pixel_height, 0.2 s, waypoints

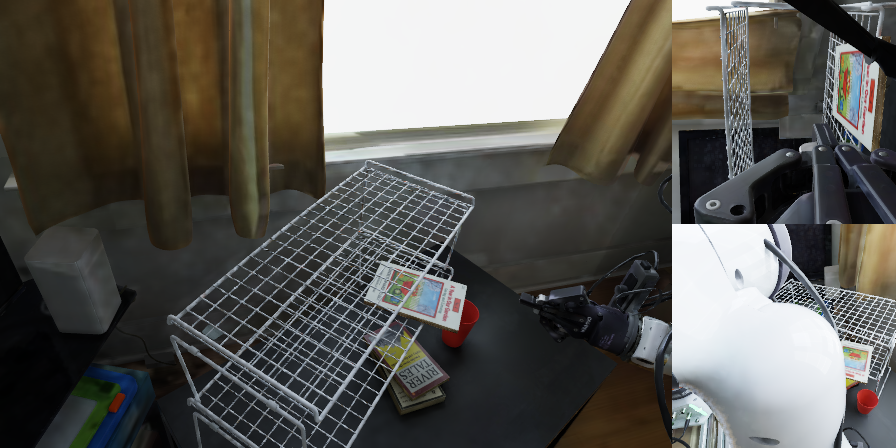R 394 590 568, -89 2 46, 1 100 -2, 0. Camera 869, 4 61 79, 100 -7 0

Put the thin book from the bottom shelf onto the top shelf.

R514306254500499499540
